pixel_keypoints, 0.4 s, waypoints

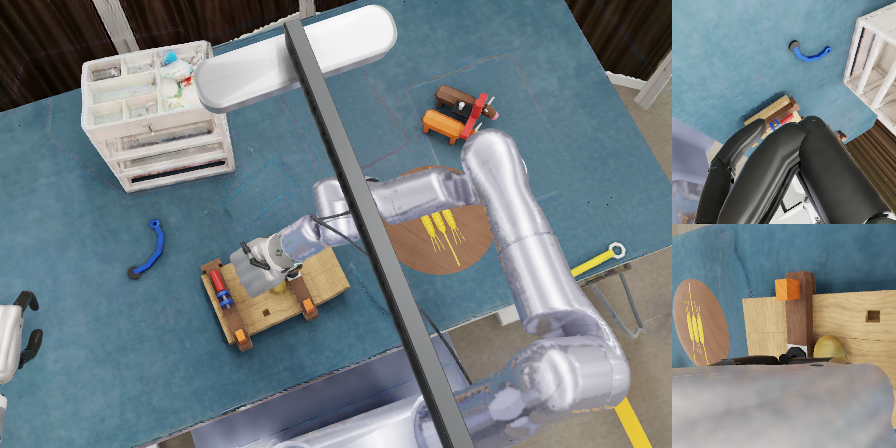R -80 80 1222, 53 19 83, -78 47 40, 8, tips -11 100 105, -30 105 137, -31 74 86, -43 74 67, -58 71 57. L -442 142 1065, 45 -13 88, -7 -99 -11, 28, tips 20 95 117, 44 115 141, 34 77 77, 47 83 63, 62 81 51. Camera 1262, 0 -35 -94

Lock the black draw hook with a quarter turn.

R406538507457567502447571501t500500501i500500500m500500500 L136676500201617500204669500t500500499i500500500
